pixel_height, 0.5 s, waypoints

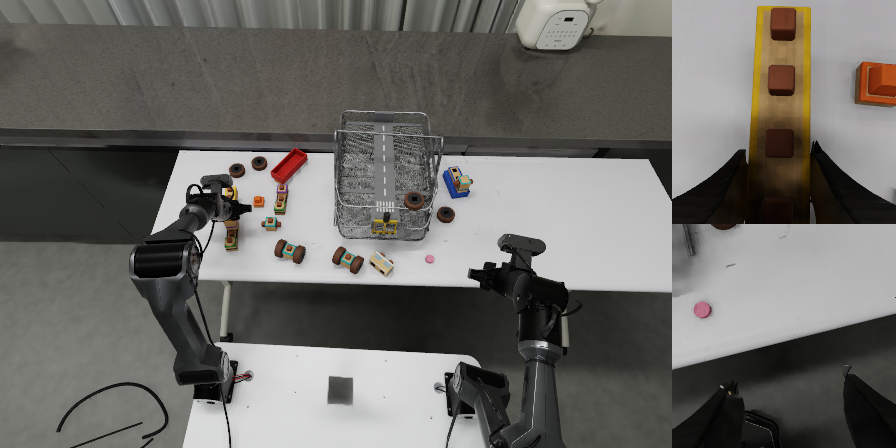R 349 737 320, 12 85 51, 97 0 -24, 55. L -316 877 582, -5 88 48, 99 0 10, 31. Camera 938, -1 85 53, 100 1 0

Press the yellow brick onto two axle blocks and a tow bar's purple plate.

R500273201501501498501 L228209079500500500486
